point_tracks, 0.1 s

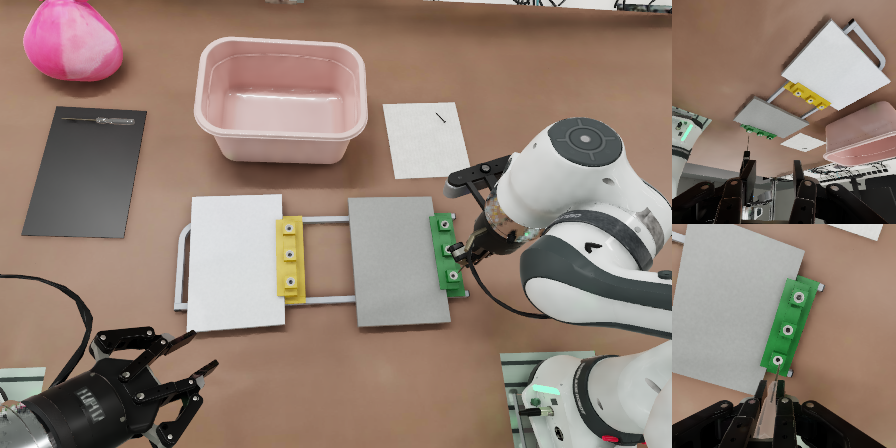R 239 61 773, -6 42 91, 93 -31 20, 10. L -162 149 509, 49 -18 85, -65 -73 22, 38. Camera 859, 10 -37 -92
0: (500.0, 231.1, 0.664)
1: (465.4, 261.8, 0.770)
2: (480.3, 256.3, 0.776)
10: (95.9, 409.6, 0.407)
11: (181.0, 333.6, 0.516)
12: (210.1, 373.2, 0.503)

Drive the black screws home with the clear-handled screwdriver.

0: (500.1, 228.7, 0.660)
1: (470.4, 261.0, 0.766)
2: (475.8, 252.3, 0.773)
10: (95.7, 409.5, 0.407)
11: (180.8, 333.4, 0.516)
12: (210.1, 373.5, 0.503)
